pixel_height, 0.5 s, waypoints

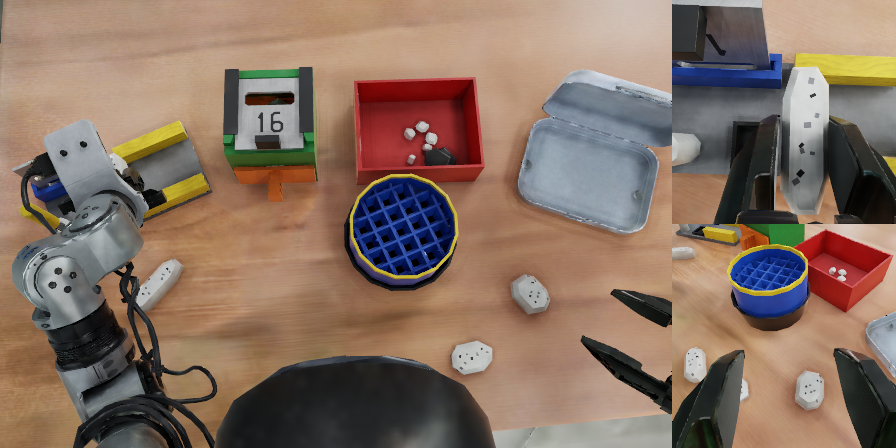R 251 532 45, -72 40 56, 64 9 76, 49. L -251 632 215, -25 77 59, 91 -3 42, 24. Camera 689, 0 97 25, 100 0 0

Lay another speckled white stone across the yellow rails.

R608321157499500500501 L126167063500502499476
